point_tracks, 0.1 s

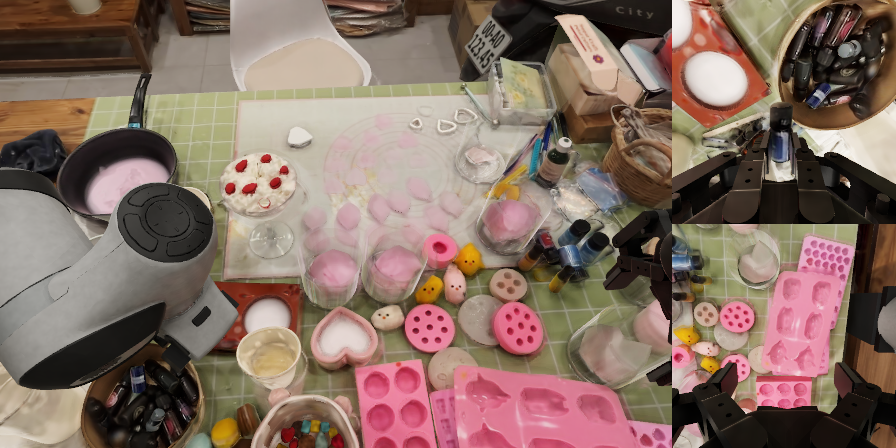R 285 97 440, 1 58 82, 9 81 -58, 85. L -248 130 621, -37 41 83, -54 64 -55, 17. Camera 721, 0 -54 -84
0: (721.5, 262.1, 0.342)
1: (612.9, 278.3, 0.470)
2: (664.9, 382.9, 0.410)
10: (154.6, 296.9, 0.521)
11: (139.7, 332.1, 0.611)
12: (160.5, 311.5, 0.631)

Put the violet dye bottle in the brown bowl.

10: (143.0, 311.6, 0.511)
11: (138.5, 342.4, 0.607)
12: (148.4, 329.3, 0.618)
